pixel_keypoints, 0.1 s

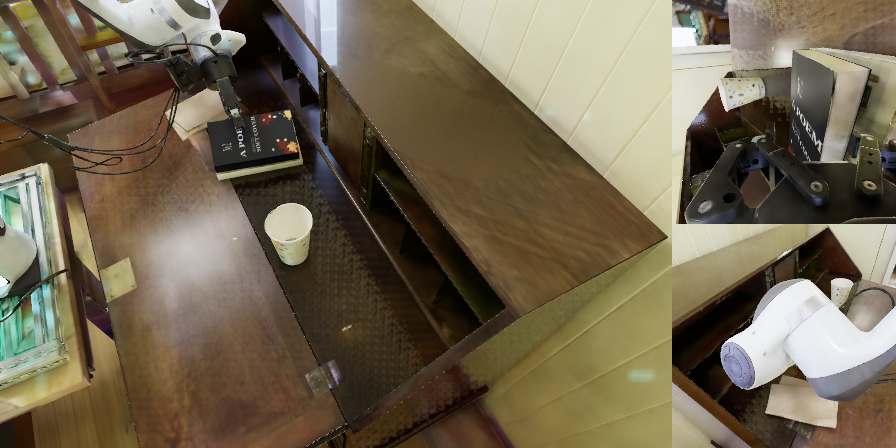R -214 -211 992, 36 93 -2, -13 7 99, 72. Camera 778, 0 -55 -84

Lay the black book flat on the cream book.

R385280507402344512406360504
